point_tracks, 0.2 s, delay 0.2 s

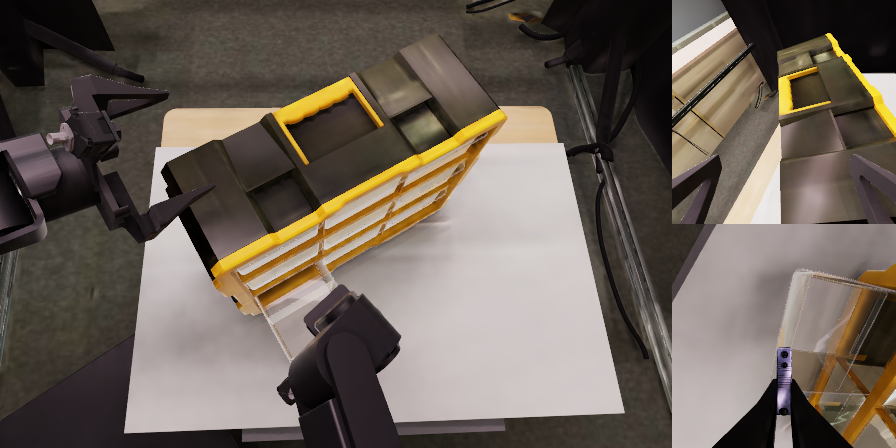R 9 149 619, -10 22 97, -67 -73 10, 10. L -156 -80 448, 74 -39 54, 45 89 3, 99. Camera 776, 4 -33 -94
0: (354.3, 333.0, 0.503)
1: (349.5, 340.2, 0.618)
2: (335.1, 324.0, 0.621)
10: (48.9, 185.9, 0.383)
11: (207.2, 197.8, 0.450)
12: (152.5, 90.3, 0.446)

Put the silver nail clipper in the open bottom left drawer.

0: (319.4, 320.4, 0.511)
1: (316.8, 325.7, 0.626)
2: (309.6, 313.1, 0.629)
